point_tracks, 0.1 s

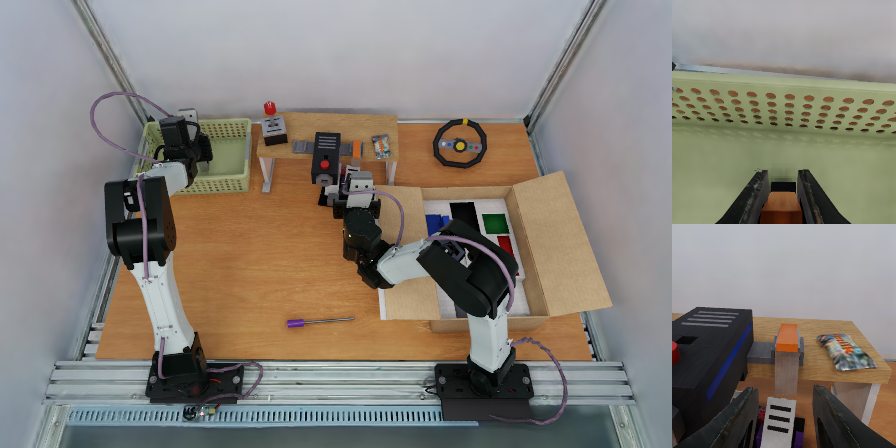R 46 -103 959, 2 -87 49, 100 0 -3, 30. L -375 -225 1135, -10 -47 88, 99 -11 6, 17. Camera 961, 0 -50 -86
0: (356.6, 224.7, 0.901)
1: (345.1, 178.4, 0.960)
2: (367.4, 178.4, 0.959)
10: (187.2, 154.5, 1.030)
11: (203.4, 139.5, 1.136)
12: (189.3, 140.8, 1.134)

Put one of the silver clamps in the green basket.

0: (356.6, 224.7, 0.901)
1: (345.3, 178.5, 0.960)
2: (367.2, 178.5, 0.959)
10: (186.7, 153.5, 1.027)
11: (206.2, 137.7, 1.134)
12: (184.8, 139.8, 1.130)
